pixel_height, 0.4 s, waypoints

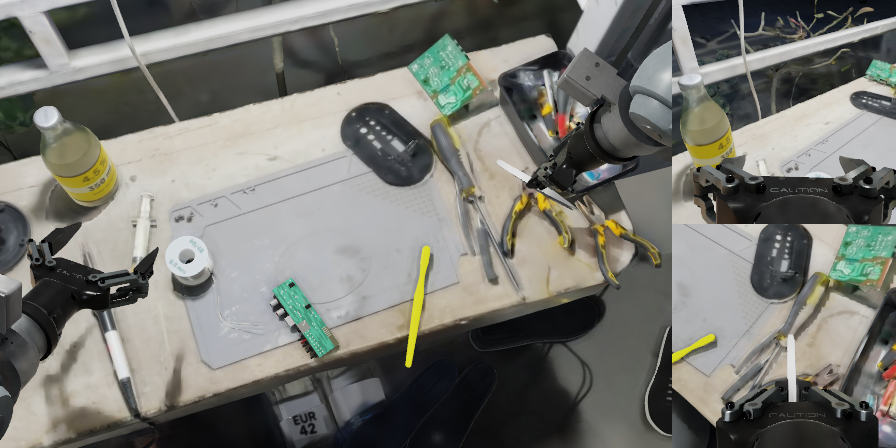R 260 857 411, -22 96 14, 60 2 80, 10. L -260 801 312, 26 58 77, 95 -1 -32, 101. Camera 965, 0 93 38, 100 0 0

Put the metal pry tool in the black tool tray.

R582123105499551497490
